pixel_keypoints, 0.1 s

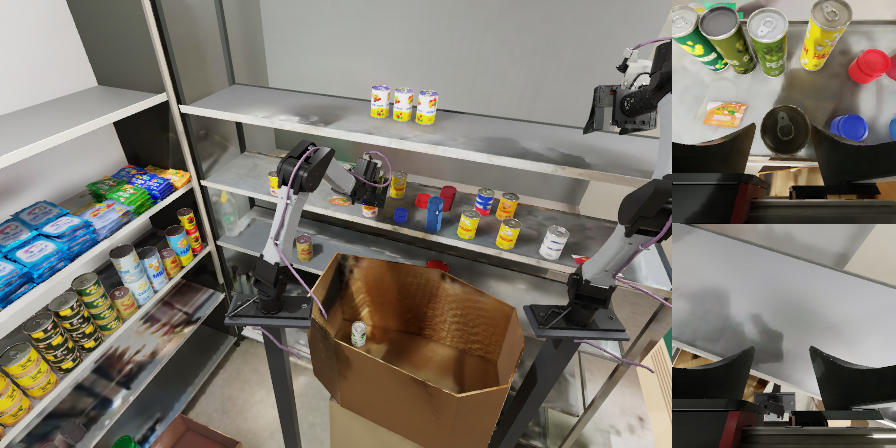R 684 -243 930, 5 -6 100, 100 3 -5, 87. L 121 -87 1328, 31 -8 95, 93 23 -28, 86. Camera 779, 0 -80 -60

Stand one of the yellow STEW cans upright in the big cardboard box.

R803342500745358500788358500 L526467502543468505526463497
